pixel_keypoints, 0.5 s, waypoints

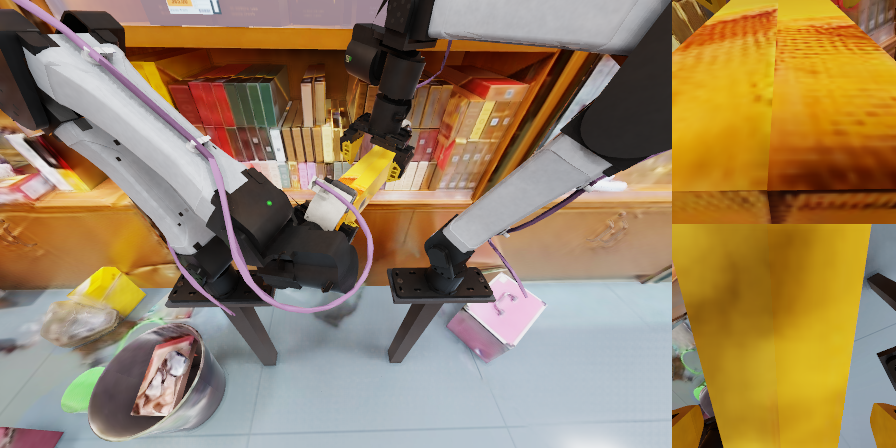R 72 -119 457, -16 66 73, 84 48 -24, 81. L 1 -14 434, 44 -40 81, 84 51 -20, 49. Camera 928, 1 -73 -69

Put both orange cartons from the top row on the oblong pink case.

R551338528513410519551439527 L467533500506495510494485491
